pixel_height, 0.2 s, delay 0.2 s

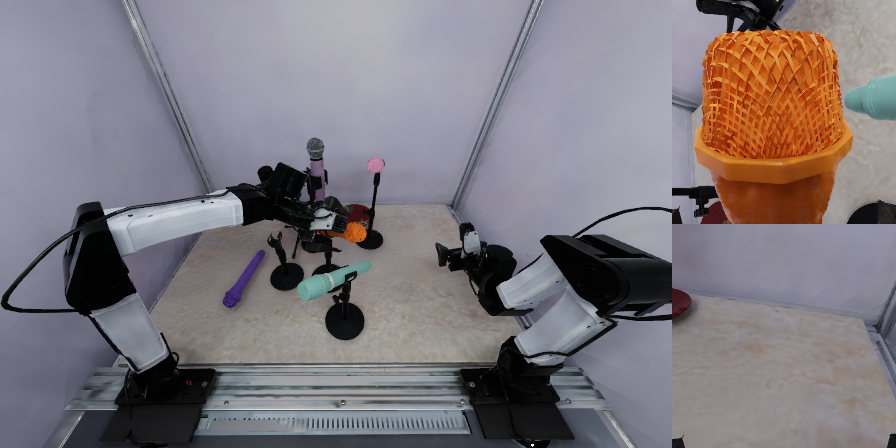R 381 541 535, -10 17 98, 99 -12 12, 95. L 13 405 445, 85 52 10, -29 61 -74, 91. Camera 662, 0 65 76, 100 0 0

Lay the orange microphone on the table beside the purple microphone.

R452244120 L341232254500498500501
